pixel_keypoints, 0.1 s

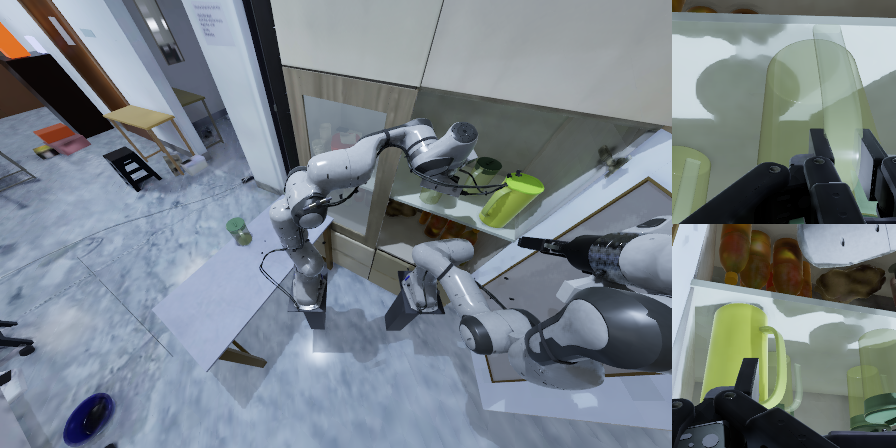R 526 58 516, 18 0 98, -96 -21 18, 89. L 429 -171 858, 25 22 94, -87 -37 32, 21. Camera 1104, -1 -63 -78

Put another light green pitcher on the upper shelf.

R751544500726541500679526500 L616404542606423533611425541
